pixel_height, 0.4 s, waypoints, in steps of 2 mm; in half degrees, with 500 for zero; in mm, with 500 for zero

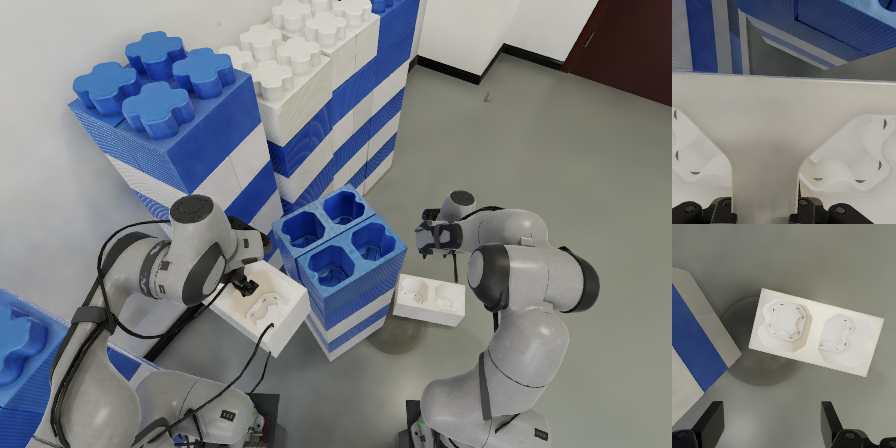R 347 1169 632, -1 100 1, 100 1 4, 70. L -245 824 356, -1 100 3, 85 2 -53, 28. Camera 1752, -1 83 55, 100 1 0

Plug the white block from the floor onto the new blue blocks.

R437274208499517500501 L280236509497537500472
